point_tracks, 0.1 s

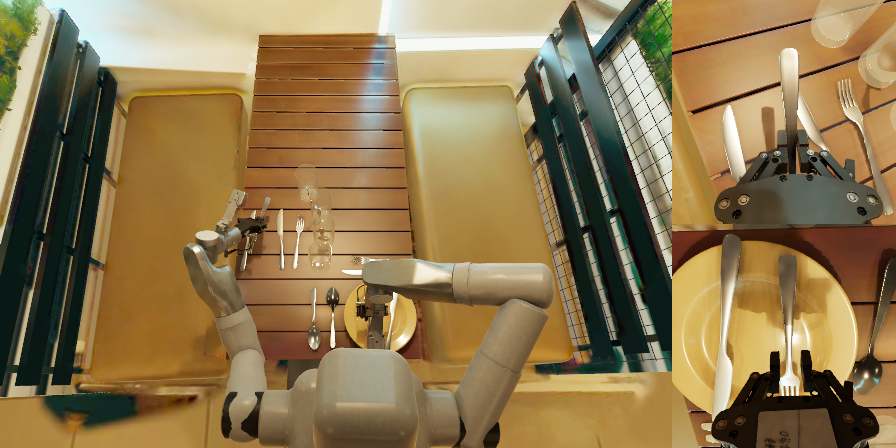R 103 276 1118, -1 54 84, -100 0 -1, 18. L -252 -12 1235, 37 -32 87, 92 27 -29, 9. Camera 1231, 1 -39 -92
0: (374.5, 302.5, 1.017)
1: (377.1, 316.9, 1.119)
2: (364.2, 317.0, 1.118)
10: (237.1, 232.7, 1.130)
11: (262.8, 221.5, 1.230)
12: (255.3, 219.2, 1.239)

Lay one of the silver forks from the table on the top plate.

0: (374.4, 302.5, 1.017)
1: (376.8, 317.0, 1.118)
2: (364.3, 317.0, 1.118)
10: (229.6, 231.2, 1.117)
11: (258.5, 219.1, 1.210)
12: (253.6, 216.9, 1.217)
